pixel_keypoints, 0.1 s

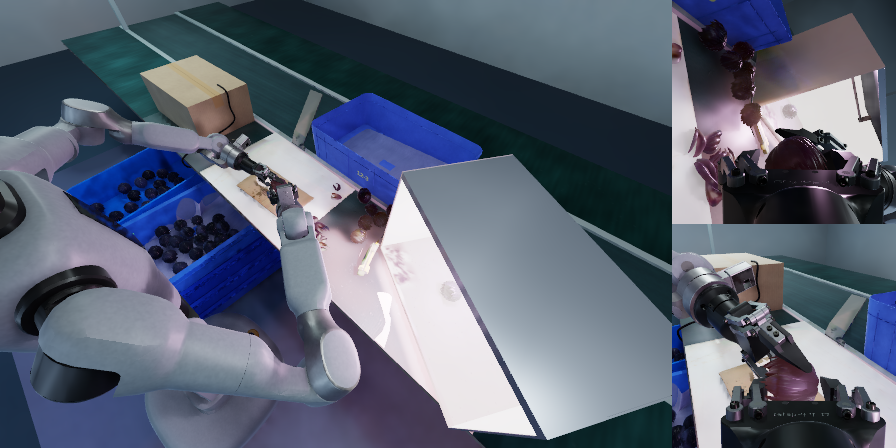R -199 -139 944, -30 -49 82, 95 -25 20, 56. L -183 -132 933, 86 50 -9, 4 -25 -97, 79. Camera 872, 1 -59 -81

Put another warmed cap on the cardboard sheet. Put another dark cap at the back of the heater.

R452465488443446494453443485 L416417502441432497447450508
